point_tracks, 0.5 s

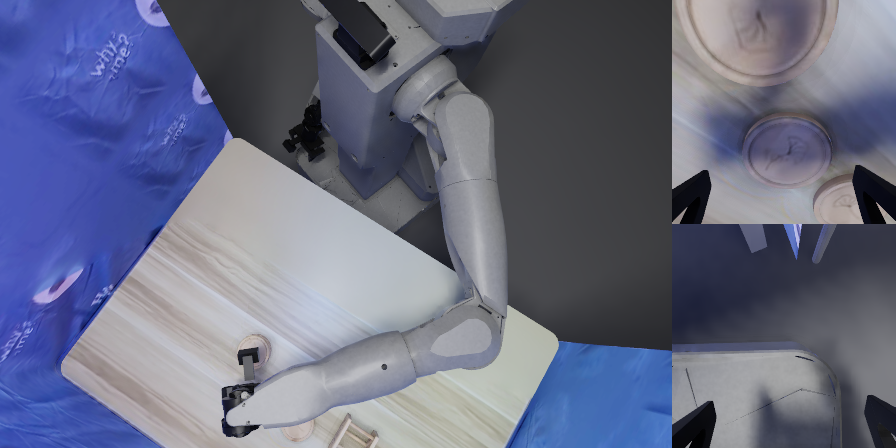R -122 -274 1596, -29 44 85, -62 -76 18, 89. L -172 385 968, 0 23 97, 99 -14 4, 89. Base. Camera 1091, 0 -22 -97
0: (311.0, 130.5, 1.494)
1: (312.2, 161.3, 1.586)
2: (294.4, 140.1, 1.606)
10: (249.7, 403.5, 0.851)
11: (283.7, 390.2, 0.970)
12: (236.0, 397.6, 0.966)
base: (0.000, 0.000, 0.000)

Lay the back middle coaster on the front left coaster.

0: (311.0, 130.5, 1.494)
1: (312.1, 161.4, 1.586)
2: (294.4, 140.1, 1.605)
10: (252.5, 409.8, 0.857)
11: (286.4, 395.6, 0.976)
12: (238.4, 403.1, 0.972)
base: (0.000, 0.000, 0.001)
